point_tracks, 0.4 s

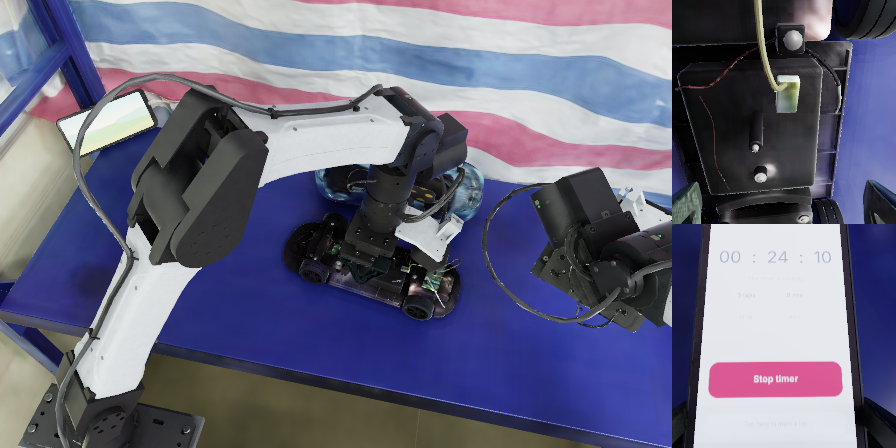R 319 64 652, 40 7 91, 78 50 -38, 78. L 51 44 763, -10 63 77, -36 70 -61, 80. Camera 698, 1 -59 -81
0: (599.3, 277.7, 0.542)
1: (556.4, 254.8, 0.671)
2: (633.0, 297.7, 0.633)
10: (385.3, 199.6, 0.670)
11: (359.6, 281.1, 0.732)
12: (381.7, 229.9, 0.794)

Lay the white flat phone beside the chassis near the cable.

0: (599.4, 277.8, 0.542)
1: (571.9, 263.4, 0.663)
2: (616.3, 288.3, 0.641)
10: (331.4, 157.3, 0.621)
11: (335.4, 254.6, 0.679)
12: (360.0, 194.4, 0.741)
